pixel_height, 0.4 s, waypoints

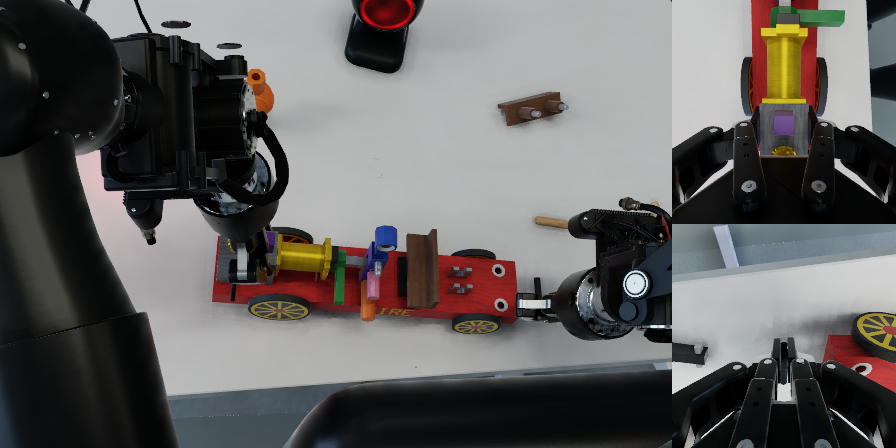R 395 850 301, 0 97 25, -100 0 1, 8. L 48 781 329, 26 97 0, -1 0 -100, 41. Camera 883, 15 89 42, 99 -16 0

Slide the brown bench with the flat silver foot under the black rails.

R543312034500500500513 L263251101500500500513
